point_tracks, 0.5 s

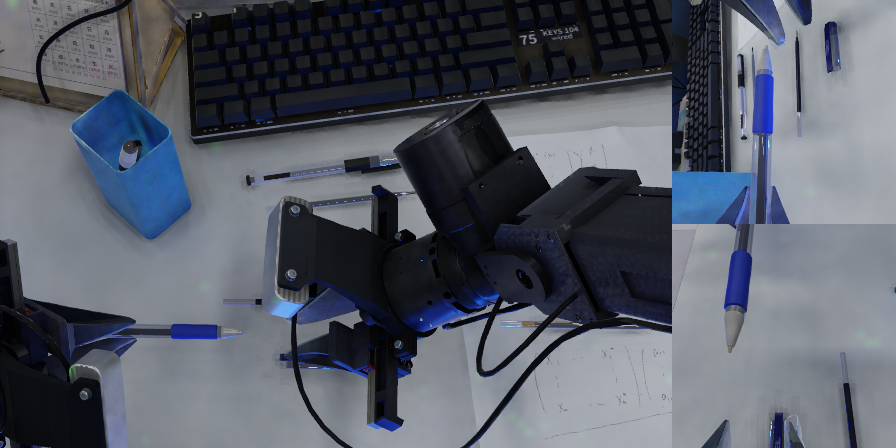R -23 79 713, -74 35 58, 3 -83 55, 26. L -149 75 688, 69 -24 68, 1 94 33, 9. Camera 715, -6 -52 -85
0: (438.2, 280.6, 0.643)
1: (301.6, 365.0, 0.700)
2: (304.9, 306.4, 0.725)
10: (-51.0, 397.1, 0.607)
11: (118.5, 353.6, 0.693)
12: (115.2, 314.8, 0.683)

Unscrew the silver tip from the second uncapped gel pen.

0: (420.4, 266.9, 0.619)
1: (281.8, 356.3, 0.676)
2: (286.6, 302.4, 0.701)
10: (-50.8, 397.2, 0.607)
11: (118.1, 347.6, 0.692)
12: (115.8, 321.0, 0.685)
